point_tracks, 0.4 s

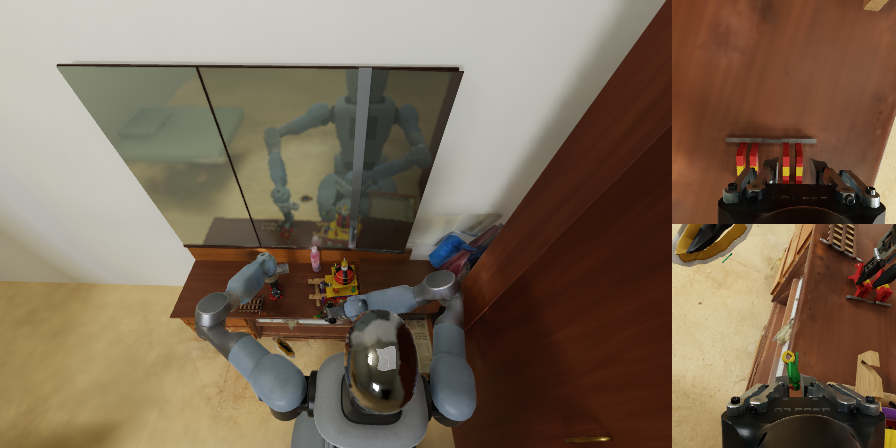R -76 447 1305, -53 37 76, -19 -93 31, 14. L -301 372 1408, 3 66 75, 24 72 -65, 34. Camera 1340, 0 -66 -75
0: (333.2, 312.8, 1.214)
1: (321.0, 319.1, 1.300)
2: (319.8, 312.0, 1.311)
10: (274.2, 283.4, 1.317)
11: (279.4, 299.2, 1.390)
12: (278.4, 290.1, 1.425)

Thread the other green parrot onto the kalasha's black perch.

0: (333.4, 312.7, 1.208)
1: (320.8, 317.5, 1.297)
2: (320.1, 313.2, 1.303)
10: (264.4, 286.4, 1.315)
11: (277.4, 299.7, 1.389)
12: (276.2, 290.4, 1.424)
